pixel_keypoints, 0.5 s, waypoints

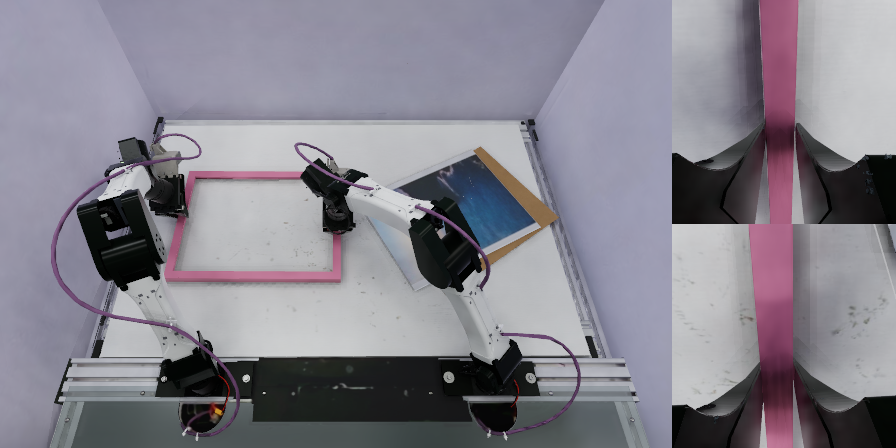R 2 13 1056, -2 15 99, 100 1 2, 20. L -408 -31 1068, 11 12 99, 99 -6 -11, 21. Camera 934, 0 -51 -86

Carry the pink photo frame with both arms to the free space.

R503500512499507511507507510 L325476516354485515347486514
